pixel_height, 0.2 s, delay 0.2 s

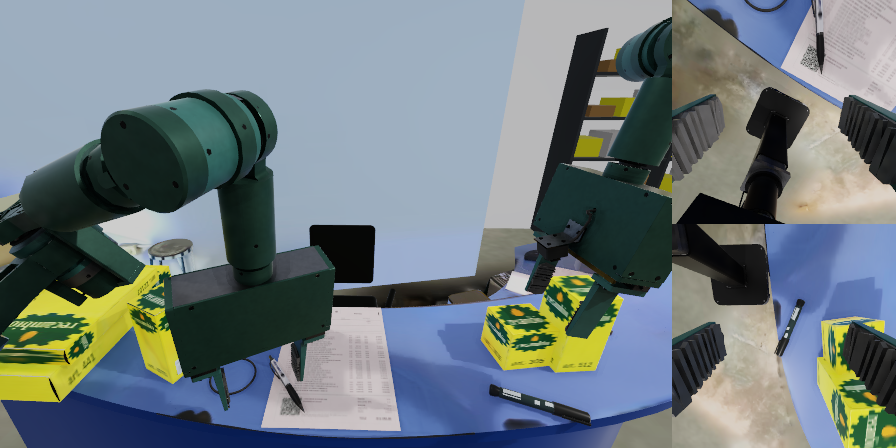R 280 250 339, -18 98 0, 2 0 100, 80. L -90 316 284, -7 99 15, 90 0 44, 80. Base. Camera 451, 0 38 93, 100 1 0

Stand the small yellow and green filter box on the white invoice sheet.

R557304202500500500500 L263380135500500500500 B520496500
